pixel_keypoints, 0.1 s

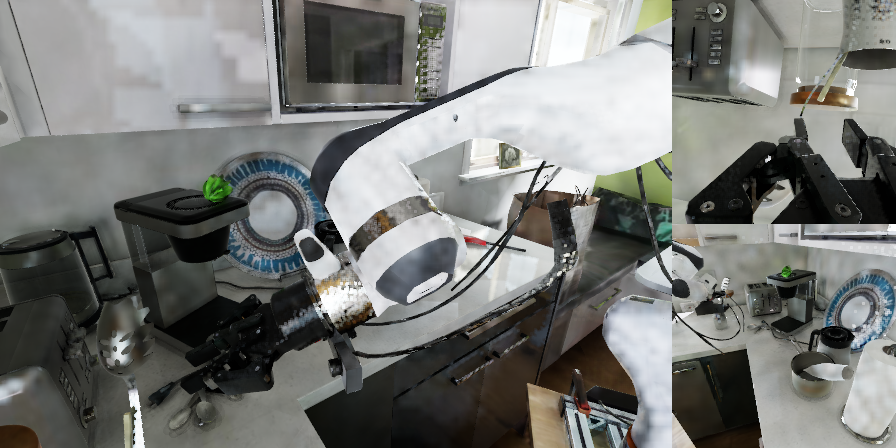R -165 172 386, -89 45 -6, 26 42 -87, 35. Camera 540, -2 -94 -35

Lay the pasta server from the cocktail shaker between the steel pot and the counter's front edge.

R428665515337697504329760495
